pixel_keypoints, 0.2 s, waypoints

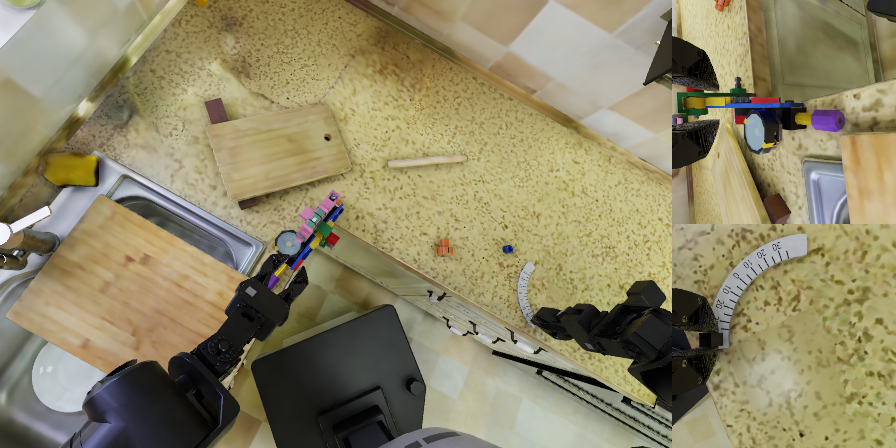R 490 236 823, -14 20 97, 61 79 -7, 13. L -81 78 652, 30 -40 86, -79 -62 -1, 28. Camera 799, 14 -19 -97

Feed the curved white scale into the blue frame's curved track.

R743653499699641499704651500 L428616509450550508468570508
